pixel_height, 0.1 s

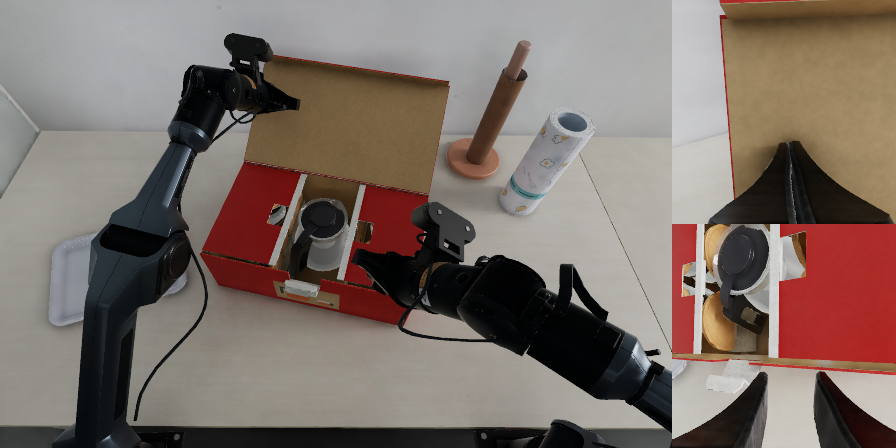R 76 500 236, -35 79 50, 85 49 -20, 27. L -126 504 627, 21 65 73, 96 0 -28, 0. Camera 718, 1 84 54, 100 -1 0

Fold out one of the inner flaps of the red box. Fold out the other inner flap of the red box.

R385275218500500499501 L270097219500500500500
